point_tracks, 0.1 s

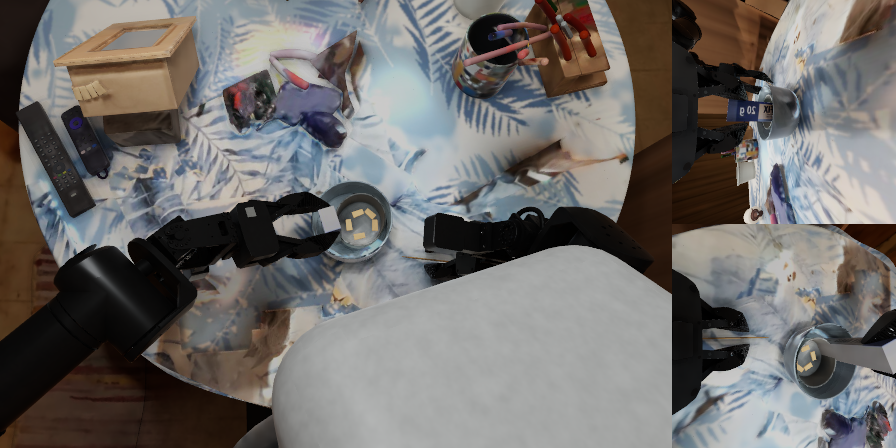R 165 60 864, -38 15 91, 11 -97 20, 22. L -11 -5 772, 79 -15 60, -32 -92 20, 38. Camera 870, 0 -21 -98
0: (473.2, 251.7, 0.754)
1: (429.2, 270.1, 0.859)
2: (430.8, 246.7, 0.868)
10: (261.8, 232.5, 0.700)
11: (323.1, 203.6, 0.778)
12: (335.0, 237.8, 0.766)

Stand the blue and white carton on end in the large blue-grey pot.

0: (473.9, 252.4, 0.755)
1: (430.1, 270.8, 0.861)
2: (431.8, 247.4, 0.870)
10: (262.0, 232.6, 0.701)
11: (324.8, 208.2, 0.777)
12: (333.5, 233.3, 0.768)
